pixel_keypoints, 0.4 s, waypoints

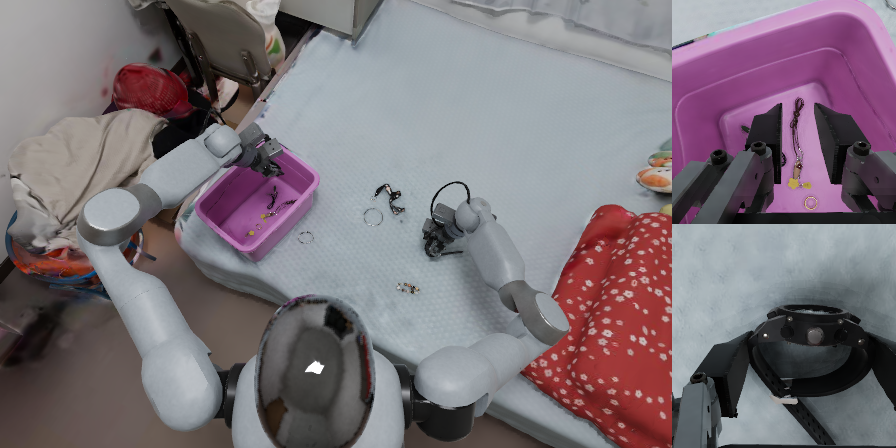R 334 76 1425, -18 35 92, 45 -81 39, 70. L -175 -168 1288, 40 11 91, 53 78 -33, 23. Camera 1337, 2 -42 -91

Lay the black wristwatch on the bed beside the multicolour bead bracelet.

R610516494592541500598524489 L423406500449430499441411501
